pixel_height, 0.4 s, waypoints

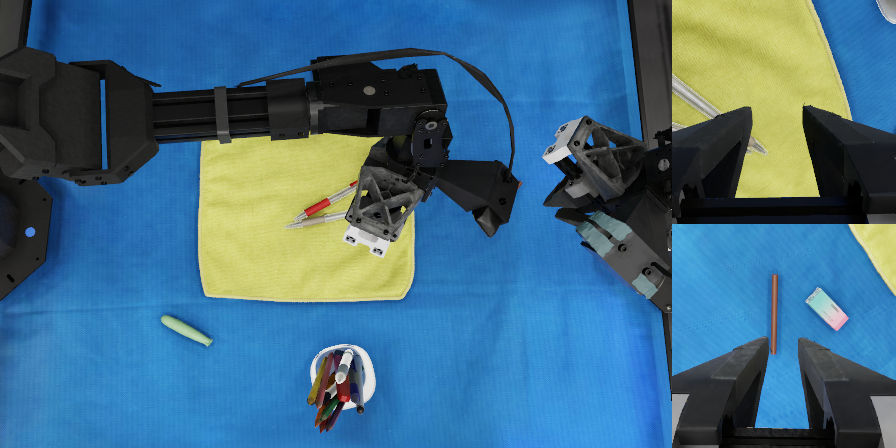R 254 624 161, -38 93 0, -75 -31 59, 15. L 53 683 152, -16 92 -35, -37 -39 -84, 26. Camera 791, 1 98 22, 100 -2 0

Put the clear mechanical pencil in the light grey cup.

R560207167500500500501 L379200062545437511501
